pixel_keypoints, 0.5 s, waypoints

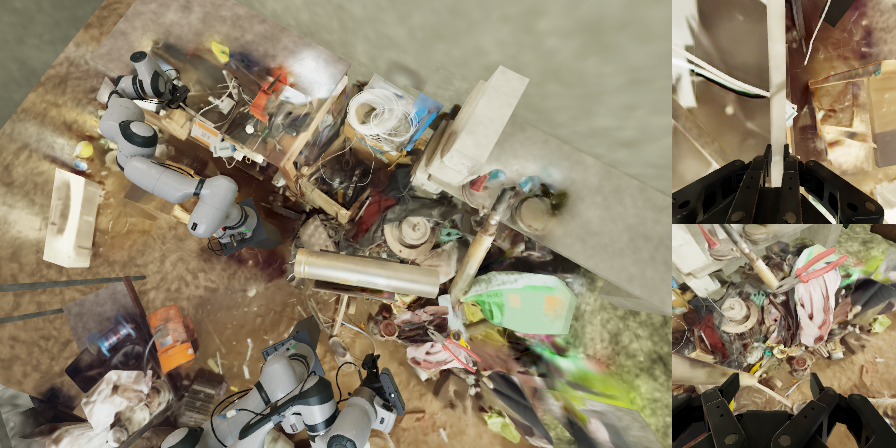R 164 499 941, 44 -6 90, 40 90 -14, 89. L -824 -638 1474, -1 17 99, -57 81 -14, 19. Camera 1394, 0 -14 -99

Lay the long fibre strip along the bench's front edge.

L333300495345322497347318495
